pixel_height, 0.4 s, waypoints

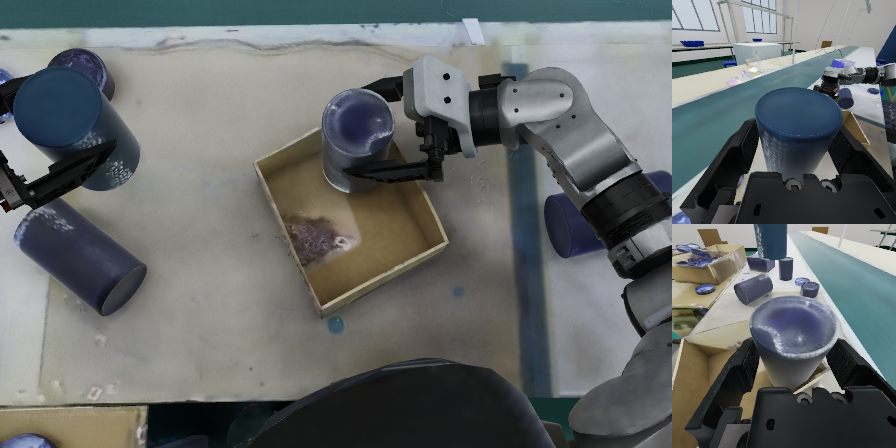R 18 623 227, -95 31 -1, 0 2 100, 64. L -194 511 204, 80 18 57, 58 -2 -81, 63. Camera 717, 0 97 23, 100 0 0

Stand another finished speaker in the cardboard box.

R354113089500500499485 L080114206500500500485
